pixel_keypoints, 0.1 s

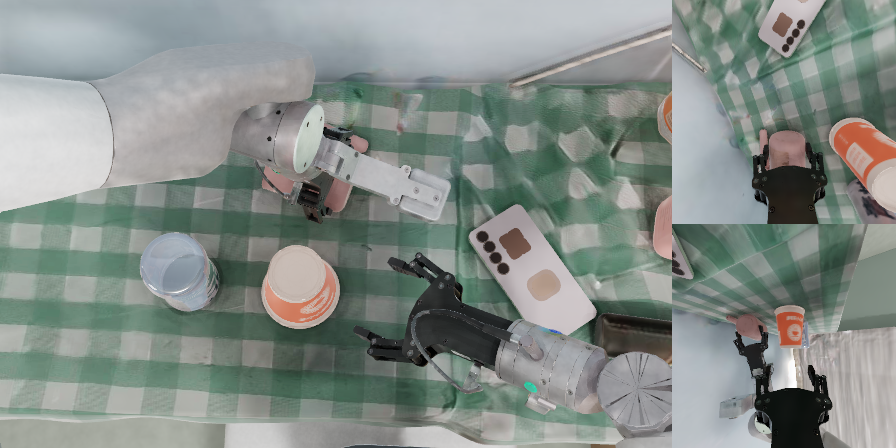R 50 76 777, -77 -26 58, -46 86 -23, 69. L -3 -54 914, 22 11 97, -33 94 -4, 69. Camera 928, 0 -26 -97

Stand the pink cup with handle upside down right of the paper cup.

R687684491599557493555681491 L475404499485488500511375500
